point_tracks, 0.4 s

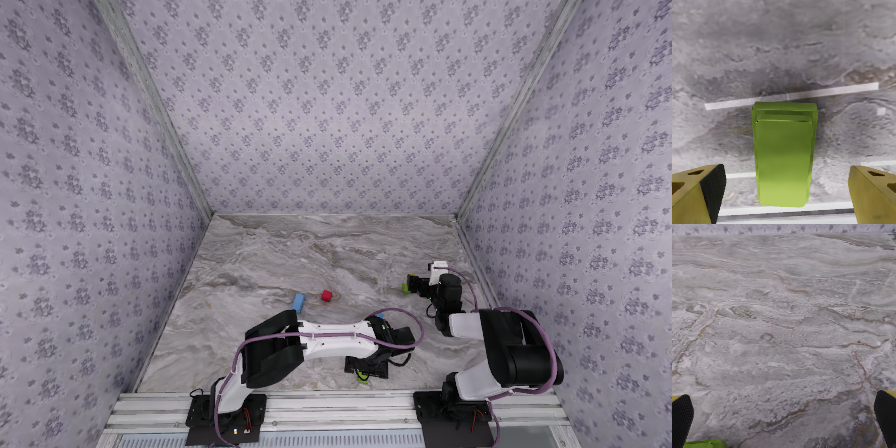R 324 185 937, 1 -36 93, 100 2 0, 93. L 84 426 768, -5 69 72, 99 12 -5, 64. Camera 875, 3 -68 -73
0: (438.6, 296.5, 0.825)
1: (410.8, 275.5, 0.937)
2: (442.5, 276.1, 0.936)
10: (370.3, 356.0, 0.682)
11: (378.8, 371.5, 0.766)
12: (350.3, 367.2, 0.771)

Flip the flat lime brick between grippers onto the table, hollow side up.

0: (438.6, 296.5, 0.824)
1: (410.8, 275.5, 0.937)
2: (442.5, 276.1, 0.936)
10: (369.1, 356.2, 0.690)
11: (377.9, 371.4, 0.774)
12: (349.7, 366.7, 0.780)
